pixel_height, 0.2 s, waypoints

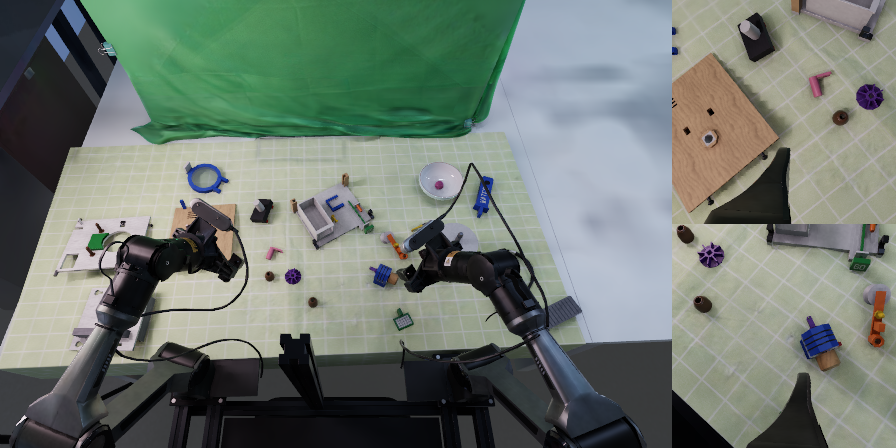R 166 748 325, -38 83 39, 75 4 66, 62. L -226 716 338, 23 87 44, 82 8 -57, 78. Camera 934, 0 87 49, 100 0 0

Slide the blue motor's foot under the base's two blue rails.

R406265161500487498498 L231249208498513507492
